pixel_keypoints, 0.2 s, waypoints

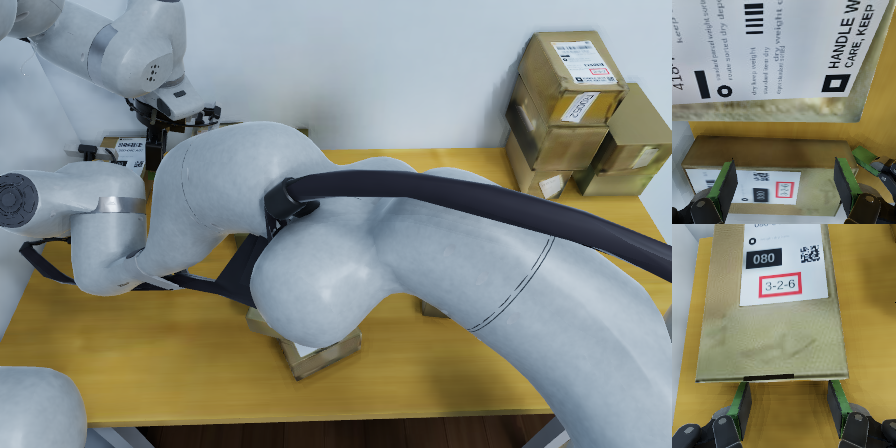R -431 -16 920, -10 3 99, 99 5 10, 70. L -355 -122 945, -26 65 72, 12 76 -64, 86. Camera 716, 1 -65 -76

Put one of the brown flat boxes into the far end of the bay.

R251484508253480506298485508 L324337513319435511330382512
